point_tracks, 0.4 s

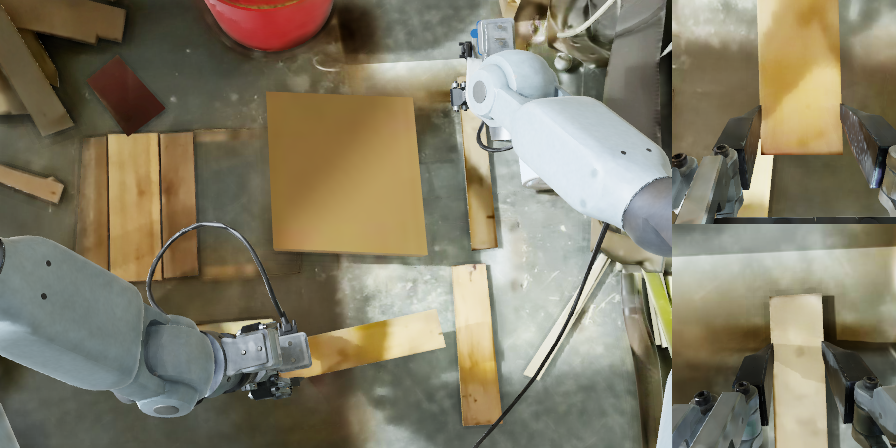R 202 -189 1379, -2 -10 99, 100 -7 1, 32. L -54 180 1230, 41 11 91, 21 96 -20, 50. Camera 1330, 0 -20 -98
0: (486.0, 94.3, 1.259)
1: (454.2, 98.5, 1.379)
2: (489.1, 96.2, 1.379)
10: (251.2, 361.8, 1.121)
11: (300.6, 385.1, 1.223)
12: (290.2, 333.4, 1.237)

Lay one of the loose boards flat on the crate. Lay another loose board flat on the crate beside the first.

0: (485.9, 94.8, 1.260)
1: (458.2, 98.8, 1.379)
2: (485.0, 97.0, 1.380)
10: (262.9, 347.1, 1.108)
11: (313.0, 355.8, 1.214)
12: (292.4, 317.4, 1.225)
